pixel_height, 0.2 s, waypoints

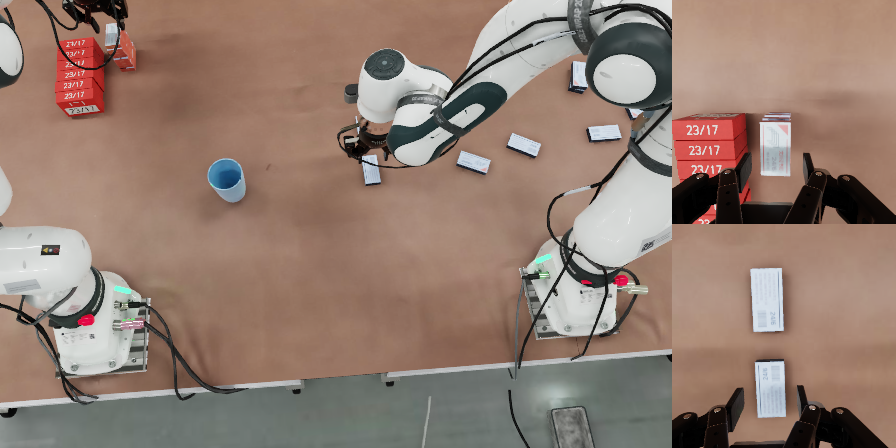R 76 1129 577, -1 100 1, 99 1 11, 58. L -568 1052 899, 1 100 1, 99 -1 12, 59. Camera 1184, -1 94 34, 100 1 0

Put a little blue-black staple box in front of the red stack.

R397149091500499498499 L121030136499500500499
